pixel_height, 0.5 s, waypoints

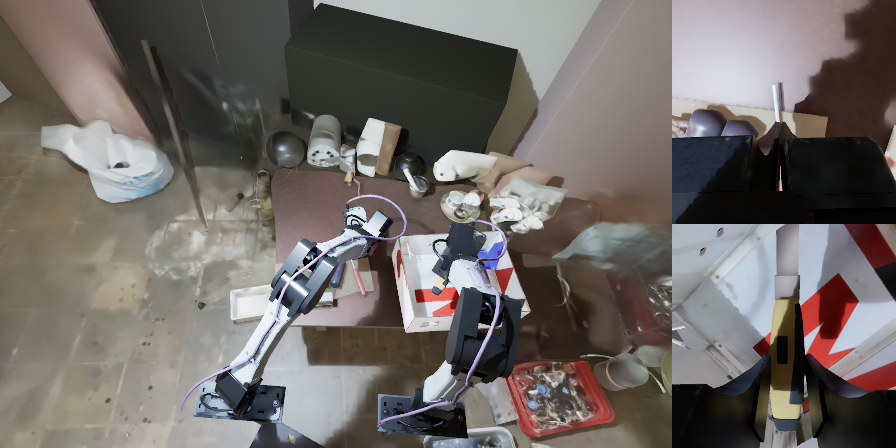R 349 952 445, 34 83 44, 80 0 -60, 30. L 82 1033 559, -15 81 56, 97 2 23, 0. Camera 1093, 2 84 54, 100 -3 0

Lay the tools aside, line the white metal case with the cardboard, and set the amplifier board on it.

R451266172502493499470 L355260062501500499527
